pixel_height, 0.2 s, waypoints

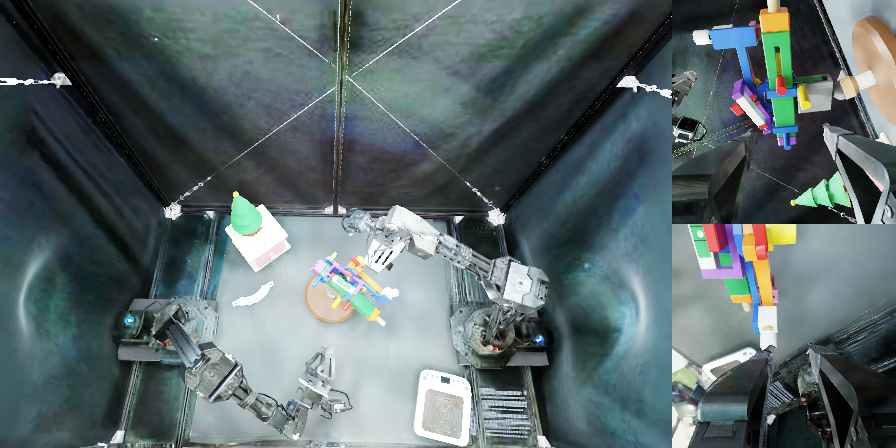R 150 925 340, 4 100 -6, 59 2 80, 25. L 1 1121 150, 45 -5 89, -34 91 23, 51. Camera 1256, 2 90 44, 100 -2 0

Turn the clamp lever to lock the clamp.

R389262334500499500501 L328350134500500500501
